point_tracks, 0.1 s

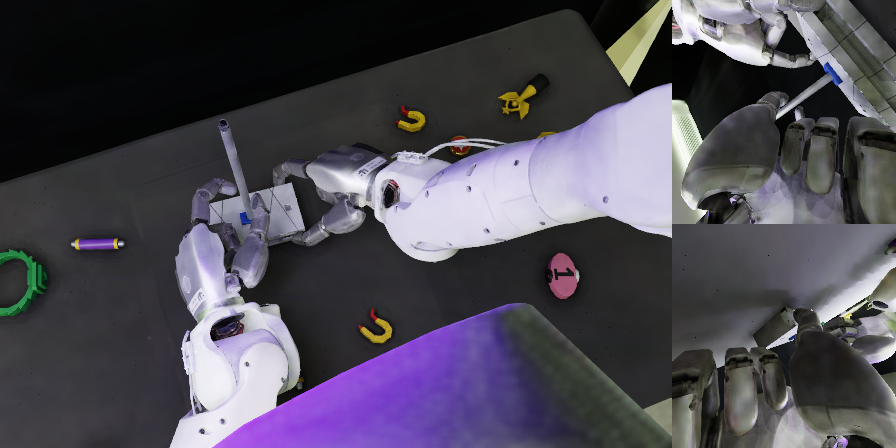R -55 -16 843, -62 46 64, 28 89 -36, 69, tips -38 -56 204, -37 -138 202, -14 -76 99, 6 -79 90, 22 -88 79. L -116 -36 762, 37 -73 58, -92 -36 14, 22, tips -44 80 195, -40 110 194, -18 73 100, 1 74 93, 22 80 85. Camera 789, 0 -38 -93
0: (351.6, 167.8, 0.766)
1: (288.8, 184.5, 0.859)
2: (305.1, 240.9, 0.827)
3: (-0.038, -0.056, 0.204)
4: (-0.037, -0.138, 0.202)
5: (-0.014, -0.076, 0.099)
6: (0.006, -0.079, 0.090)
7: (0.022, -0.088, 0.079)
10: (195.4, 268.7, 0.692)
11: (228.5, 189.3, 0.765)
12: (258.9, 201.2, 0.759)
13: (-0.044, 0.080, 0.195)
14: (-0.040, 0.110, 0.194)
15: (-0.018, 0.073, 0.100)
16: (0.001, 0.074, 0.093)
17: (0.022, 0.080, 0.085)

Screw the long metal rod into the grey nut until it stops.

0: (351.6, 167.8, 0.766)
1: (292.6, 197.6, 0.852)
2: (301.1, 226.9, 0.835)
3: (-0.037, -0.056, 0.204)
10: (205.6, 272.6, 0.692)
11: (228.6, 191.4, 0.765)
12: (259.9, 200.3, 0.760)
13: (-0.043, 0.081, 0.195)
14: (-0.040, 0.109, 0.194)
